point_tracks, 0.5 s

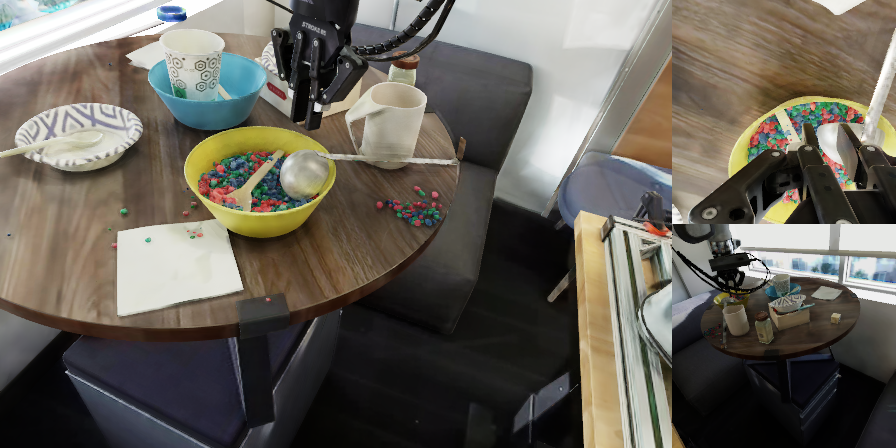R -35 -133 550, -18 81 56, 71 50 -50, 20. Camera 382, 10 -74 -67
0: (323.6, 9.7, 0.484)
1: (296.2, 109.2, 0.560)
2: (318.3, 121.6, 0.541)

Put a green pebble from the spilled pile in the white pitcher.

0: (386.2, 22.5, 0.471)
1: (358.4, 117.9, 0.561)
2: (371.5, 134.1, 0.533)
